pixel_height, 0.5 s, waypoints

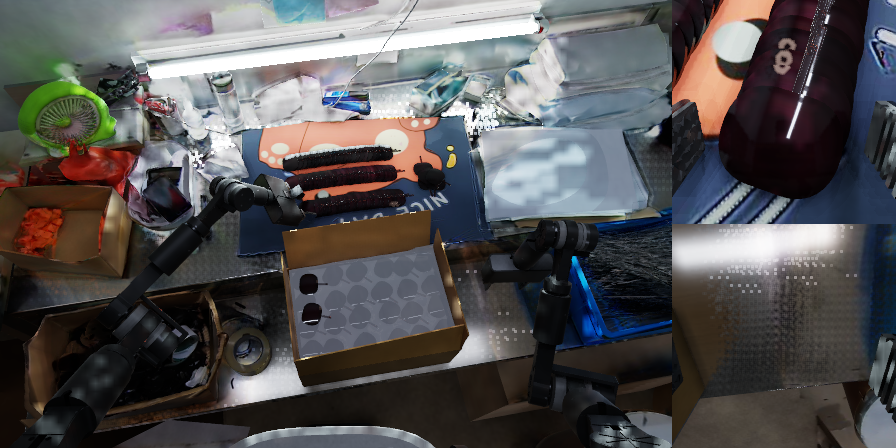R 407 1141 433, 0 100 0, 100 0 1, 80. L -103 1135 661, 62 74 25, 45 -7 -89, 69. Camera 1314, -1 88 47, 100 2 0

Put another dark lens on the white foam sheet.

R504284173500500500500 L304208167500500500498
